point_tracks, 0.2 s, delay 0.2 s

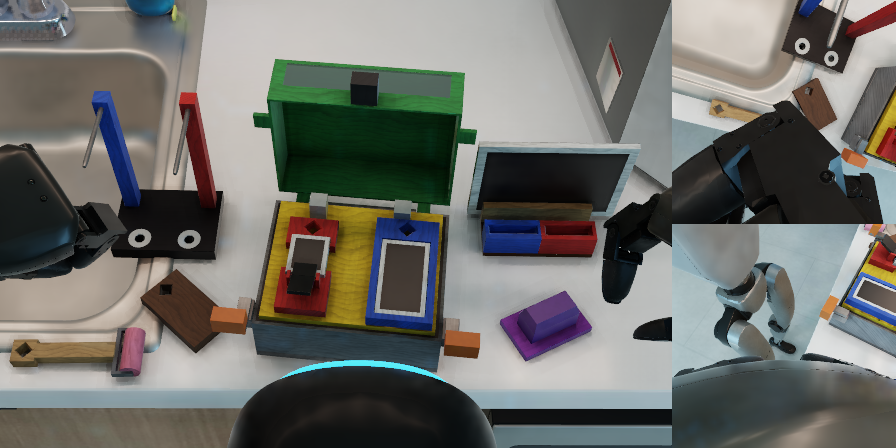R 218 65 704, -59 68 45, -41 -72 56, 27, tips -43 66 121, -38 99 115, -61 44 48. L -209 26 741, 15 45 88, 94 -35 2, 0, tips 35 86 117, 35 91 113, 60 45 48. Camera 757, -2 -59 -81
0: (756.3, 200.7, 0.650)
1: (647.8, 336.5, 0.691)
2: (611.5, 287.8, 0.717)
3: (-0.043, 0.066, 0.121)
4: (-0.038, 0.099, 0.115)
5: (-0.061, 0.044, 0.048)
10: (-2.4, 182.1, 0.635)
11: (80.8, 253.4, 0.741)
12: (56.7, 262.4, 0.740)
13: (0.035, 0.086, 0.117)
14: (0.035, 0.091, 0.113)
15: (0.060, 0.045, 0.048)

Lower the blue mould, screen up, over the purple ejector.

0: (713.8, 188.5, 0.658)
1: (641.1, 351.2, 0.691)
2: (563.4, 263.4, 0.736)
3: (-0.043, 0.054, 0.122)
4: (-0.041, 0.108, 0.117)
10: (-3.6, 181.3, 0.634)
11: (80.1, 252.4, 0.740)
12: (55.9, 261.4, 0.740)
